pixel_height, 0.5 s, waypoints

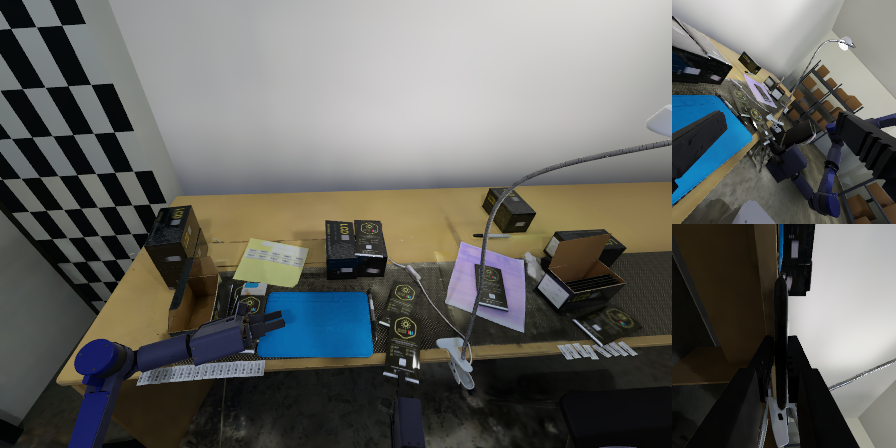R 163 743 305, 8 -5 100, 0 -100 -5, 9. L -121 539 337, 94 0 33, 24 -70 -67, 82. Base. Camera 744, 0 64 77, 100 -1 0

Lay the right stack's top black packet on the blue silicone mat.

R403375026500500499491 L277320205 B500500500
